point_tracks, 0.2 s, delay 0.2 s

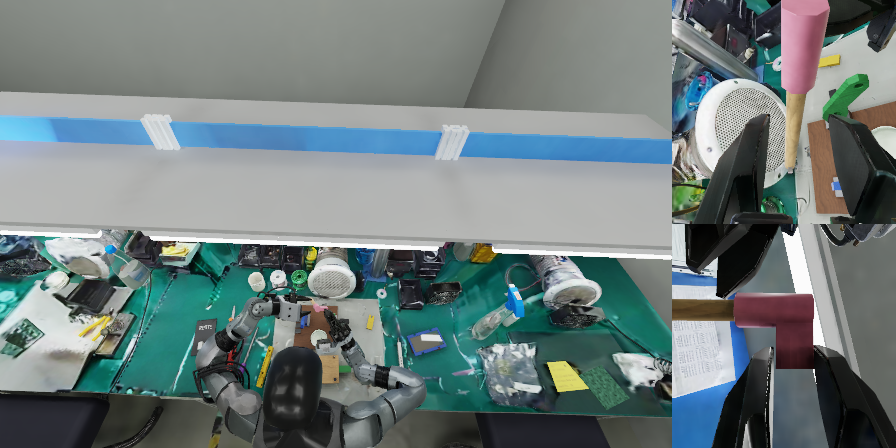R -29 269 835, -53 -85 -3, 22 -10 -97, 20. L -90 264 868, 81 15 56, -10 99 -12, 33. Camera 1090, 2 -64 -76
0: (347.2, 343.0, 0.840)
1: (325.5, 309.4, 0.855)
2: (327.9, 312.2, 0.816)
10: (272.8, 306.9, 0.800)
11: (307.1, 314.7, 0.864)
12: (309.0, 297.7, 0.871)

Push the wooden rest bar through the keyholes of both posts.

0: (347.5, 342.1, 0.836)
1: (326.6, 309.1, 0.838)
2: (327.8, 310.6, 0.819)
10: (275.6, 305.9, 0.809)
11: (309.3, 313.9, 0.873)
12: (311.3, 296.9, 0.879)
